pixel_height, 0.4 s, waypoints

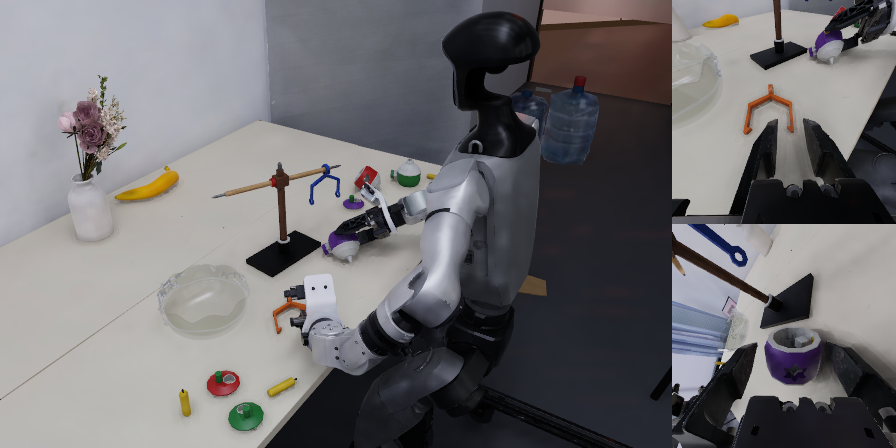R 19 676 1043, -91 42 -6, 30 73 61, 78. L -38 674 795, -20 42 89, 98 2 21, 27. Camera 718, 0 52 85, 100 0 0

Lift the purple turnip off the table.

R345237042500500500497 L314313044500500500501
